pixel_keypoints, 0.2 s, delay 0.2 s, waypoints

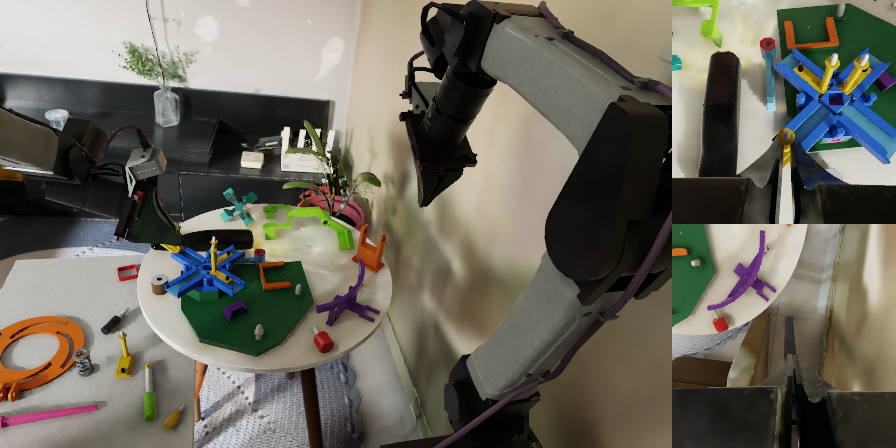R 125 -41 675, -19 52 83, 97 -4 24, 1. L -269 20 792, 88 30 38, 15 57 -81, 6. Camera 560, 11 -83 -55

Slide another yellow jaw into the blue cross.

R621373499579457498595457500 L264483496339522501341511495
